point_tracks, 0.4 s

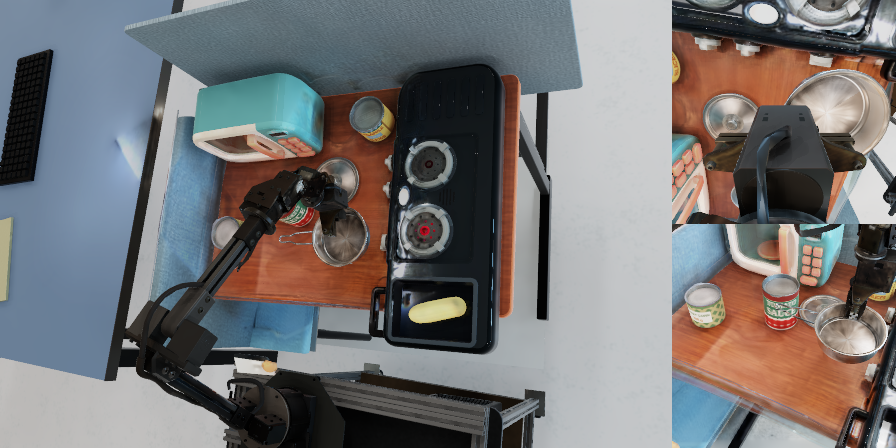R 6 -23 916, 44 20 88, 4 97 -24, 8. Camera 892, -45 -20 -87
0: (304.1, 192.0, 0.810)
1: (339.6, 201.8, 0.919)
2: (340.3, 218.5, 0.912)

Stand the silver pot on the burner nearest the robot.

0: (337.7, 186.2, 0.789)
1: (369.3, 200.6, 0.897)
2: (371.7, 212.1, 0.890)
